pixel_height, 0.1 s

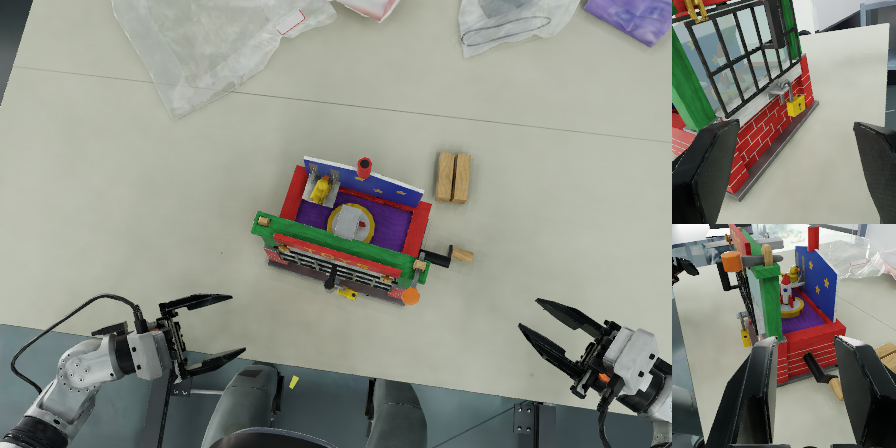R 218 644 55, -79 13 60, 60 0 80, 29. L -129 720 54, 96 3 27, 26 23 -94, 60. Camera 837, 0 97 24, 100 0 0

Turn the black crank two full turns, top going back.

done
